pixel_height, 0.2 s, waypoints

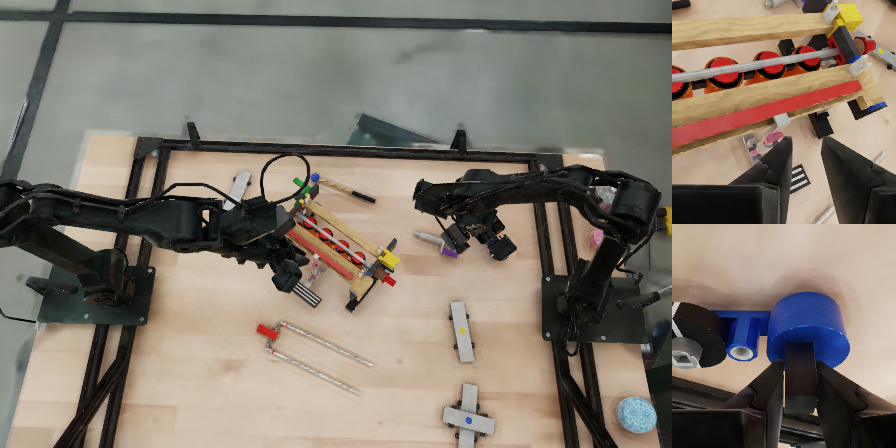R 341 1021 474, 42 87 27, -54 0 84, 14. L -47 909 349, 71 70 7, 43 -36 -83, 15. Camera 1070, 2 91 42, 100 -2 0

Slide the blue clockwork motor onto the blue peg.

R490217083500500500486 L301258161500500500499
